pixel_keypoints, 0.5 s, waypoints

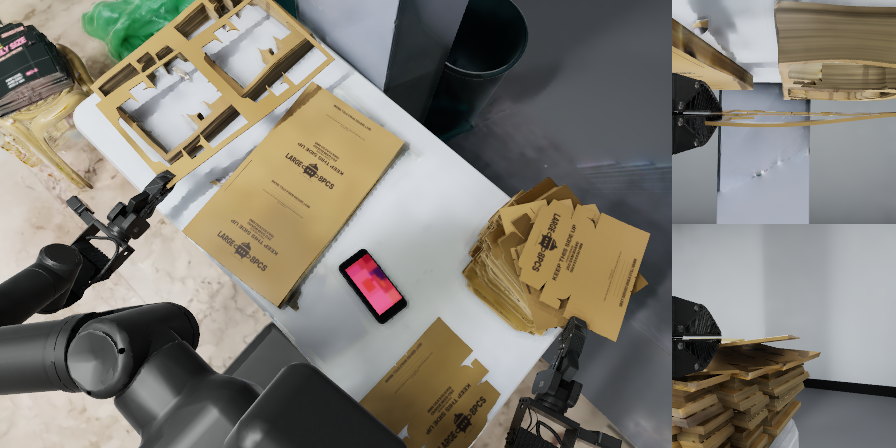R 466 197 922, 47 -82 34, -4 36 93, 3. L -366 -106 1052, 61 -76 24, 1 -30 -95, 3. Camera 1095, 0 -28 -96

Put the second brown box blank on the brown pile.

R717735504738648508733651502 L290441540324381545326386539
